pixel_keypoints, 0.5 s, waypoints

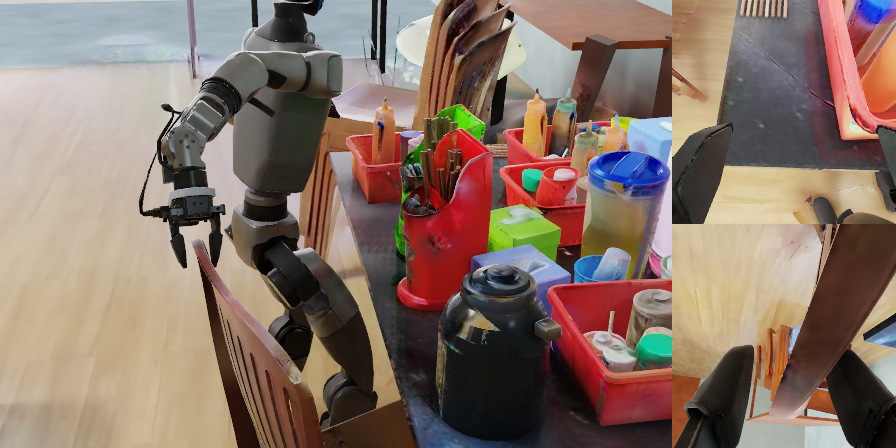R -196 55 1200, 12 99 -9, 92 -8 38, 38. L -6 -272 1995, 79 52 33, 12 38 -92, 82. Camera 756, 0 -90 -43

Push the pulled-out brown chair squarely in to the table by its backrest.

R355435501357559508371557496 L458287500
